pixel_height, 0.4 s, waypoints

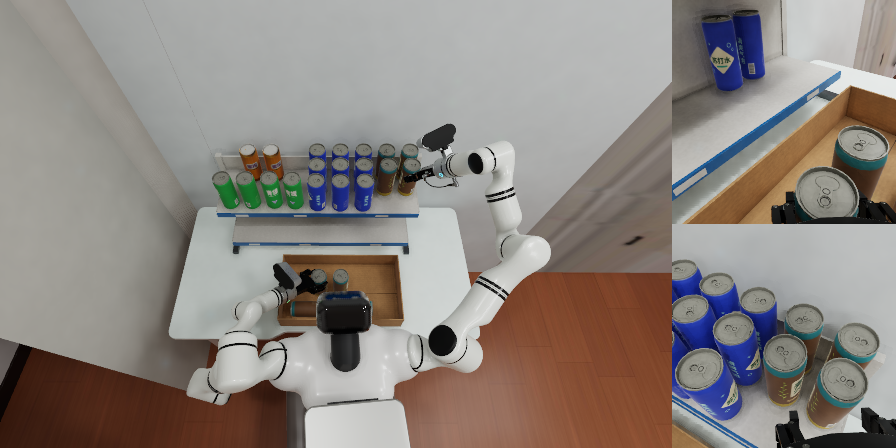R 247 844 682, -25 82 51, 87 -3 49, 62. L -65 1190 482, 61 57 55, 66 0 -75, 57. Camera 1319, 0 86 51, 100 0 0

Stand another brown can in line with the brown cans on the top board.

R409197444498482491501 L318278135500500500459
